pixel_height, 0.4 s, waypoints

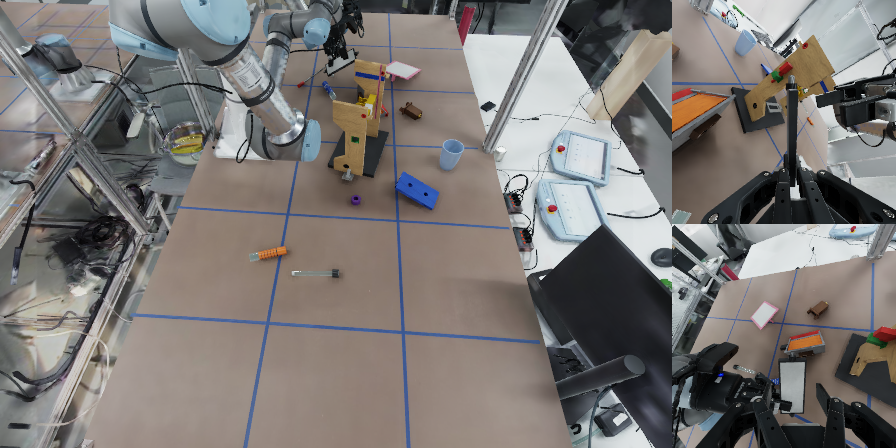R 32 705 1321, 26 88 40, 19 36 -91, 70. L -16 785 1356, -3 49 -87, -50 -76 -41, 11. Camera 1008, 0 82 58, 100 0 0

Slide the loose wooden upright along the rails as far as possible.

R340053348502506506499 L333081196498460520490
